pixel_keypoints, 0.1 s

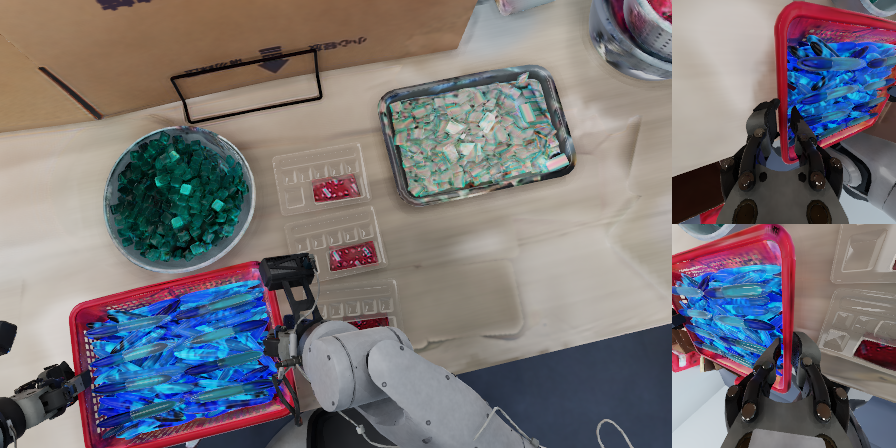R -81 161 836, -45 2 89, 88 -11 45, 14. L -369 224 820, 34 -16 93, 88 -28 -37, 14. Camera 926, 0 -22 -98

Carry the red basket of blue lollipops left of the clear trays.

R477688504437670507450666500 L174795508251735510241738504
